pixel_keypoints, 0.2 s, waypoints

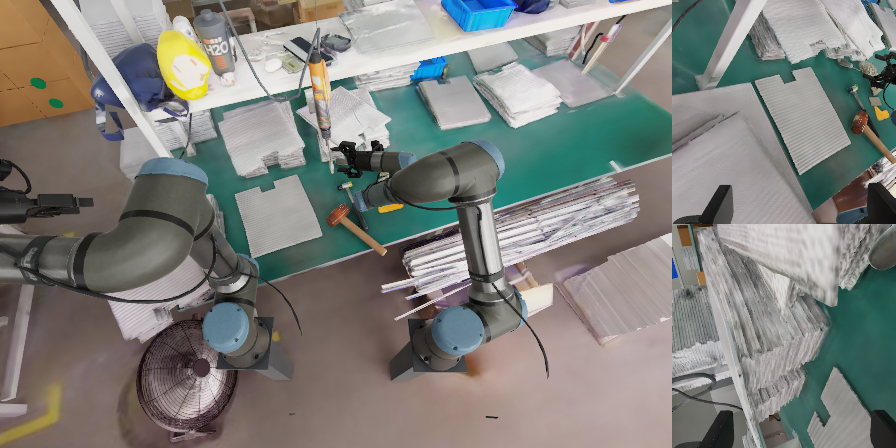R -3 -258 1232, -83 -15 54, 25 76 60, 87. L -633 -45 781, 53 -6 84, 83 -18 -53, 87. Camera 1055, -1 -52 -85

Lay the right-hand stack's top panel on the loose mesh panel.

R542389531512369519518406529 L187474500
